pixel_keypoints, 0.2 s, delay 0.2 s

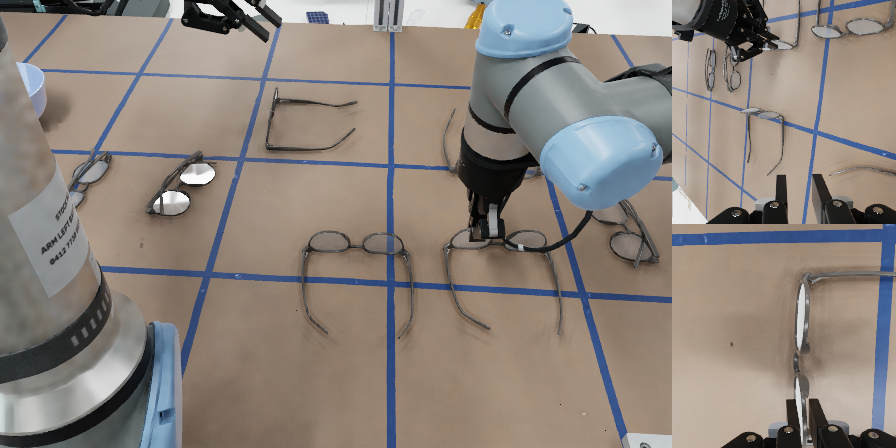R 185 8 726, 8 58 81, -2 81 -58, 10. L -87 -252 700, 73 50 47, -68 55 48, 20. Camera 572, 1 -70 -72

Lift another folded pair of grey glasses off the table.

R656407480640481487644520477 L351120500423218498440189502
